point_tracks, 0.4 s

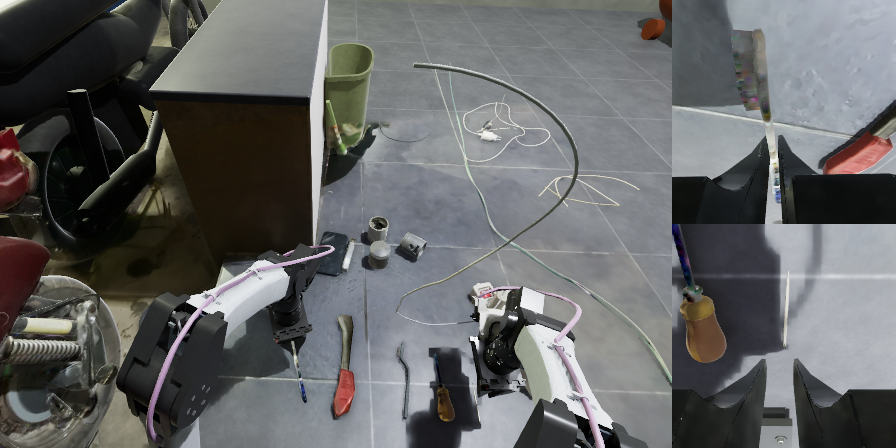R 303 338 717, -3 58 81, 100 4 0, 19. L -94 275 780, -3 68 74, 96 -18 20, 6. Camera 821, 3 -68 -74
0: (509.8, 375.9, 0.620)
1: (475.1, 389.0, 0.717)
2: (494.0, 389.7, 0.718)
10: (289.8, 322.7, 0.691)
11: (299.4, 346.5, 0.782)
12: (287.9, 349.4, 0.777)

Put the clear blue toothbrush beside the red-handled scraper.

0: (509.8, 375.8, 0.620)
1: (475.0, 389.0, 0.718)
2: (494.2, 389.8, 0.718)
10: (316.7, 320.2, 0.688)
11: (323.1, 343.6, 0.780)
12: (314.1, 345.2, 0.777)
